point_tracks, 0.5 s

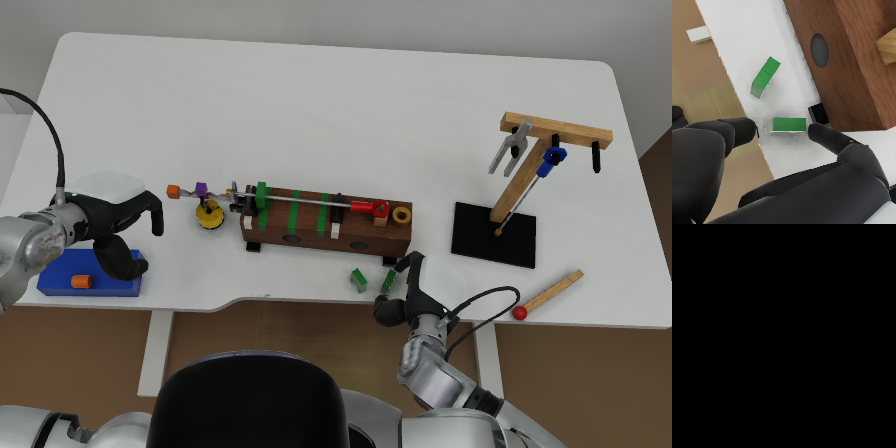R 95 98 886, -40 2 92, 44 -87 21, 43, tips -10 81 195, -13 142 197, -17 98 120, -37 101 116, -58 102 120. L -272 33 780, 14 50 85, 25 -85 46, 43, tips -6 75 201, -5 132 205, 5 92 125, 26 97 121, 46 100 126. Camera 868, 5 -45 -89
0: (434.8, 290.3, 0.776)
1: (385.4, 300.5, 0.879)
2: (401.4, 266.3, 0.893)
3: (-0.010, 0.081, 0.195)
4: (-0.013, 0.142, 0.197)
5: (-0.017, 0.098, 0.120)
6: (-0.037, 0.101, 0.116)
7: (-0.058, 0.102, 0.120)
10: (107.7, 202.5, 0.678)
11: (158.1, 228.0, 0.795)
12: (140.6, 265.6, 0.766)
13: (-0.006, 0.075, 0.201)
14: (-0.005, 0.132, 0.205)
15: (0.005, 0.092, 0.125)
16: (0.026, 0.097, 0.121)
17: (0.046, 0.100, 0.126)

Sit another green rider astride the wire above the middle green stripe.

0: (430.5, 288.7, 0.786)
1: (382.7, 296.7, 0.890)
2: (397.3, 265.9, 0.902)
4: (-0.013, 0.141, 0.197)
10: (107.4, 202.6, 0.677)
11: (158.9, 226.0, 0.796)
12: (139.3, 268.0, 0.764)
17: (0.046, 0.101, 0.126)
